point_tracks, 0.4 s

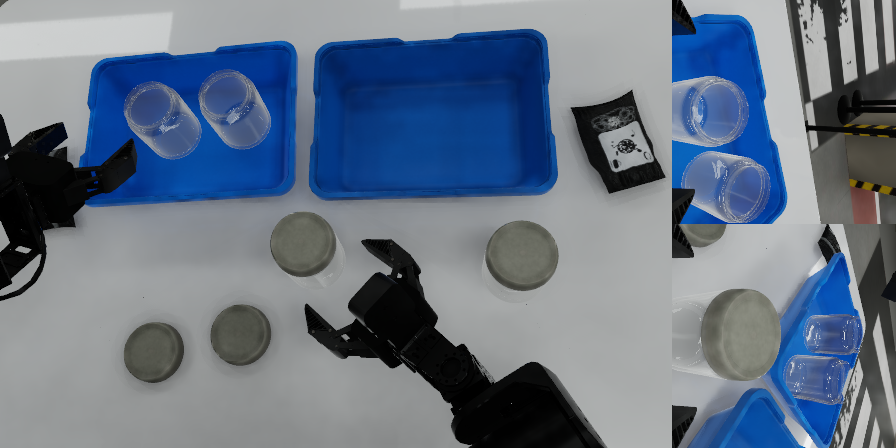R -10 56 785, -57 -41 71, 67 -74 12, 100. L -295 -123 810, 34 -61 72, 94 23 -24, 100. Camera 841, -16 -30 -94
0: (388.7, 317.8, 0.700)
1: (296.2, 304.6, 0.778)
2: (359.7, 233.8, 0.792)
10: (47.1, 181.3, 0.724)
11: (148.9, 138.4, 0.795)
12: (70.2, 120.2, 0.824)

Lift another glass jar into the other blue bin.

0: (388.4, 317.6, 0.714)
1: (297.8, 304.8, 0.793)
2: (360.1, 235.3, 0.807)
10: (47.1, 181.3, 0.724)
11: (148.8, 138.3, 0.795)
12: (70.1, 120.2, 0.824)
